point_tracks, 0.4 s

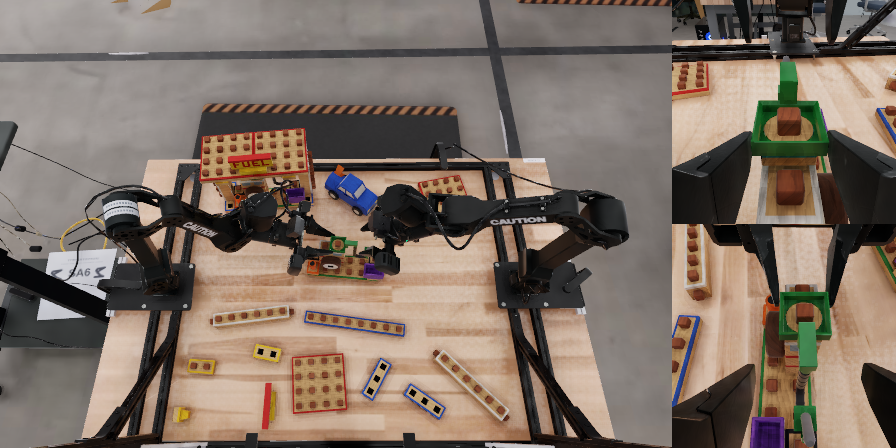R 68 40 949, -69 24 68, 8 -91 41, 56. L -18 48 990, 96 20 19, -10 90 -41, 39. Camera 1050, -1 -42 -91
0: (406.5, 229.0, 0.868)
1: (364.1, 256.2, 0.933)
2: (365.9, 226.3, 0.965)
10: (280.5, 234.0, 0.967)
11: (327.5, 254.5, 0.977)
12: (330.1, 232.5, 1.002)

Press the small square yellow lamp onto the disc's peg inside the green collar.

0: (403.8, 229.1, 0.873)
1: (362.0, 249.7, 0.945)
2: (363.3, 231.8, 0.963)
10: (280.5, 234.0, 0.967)
11: (327.9, 251.9, 0.980)
12: (329.9, 235.0, 0.999)
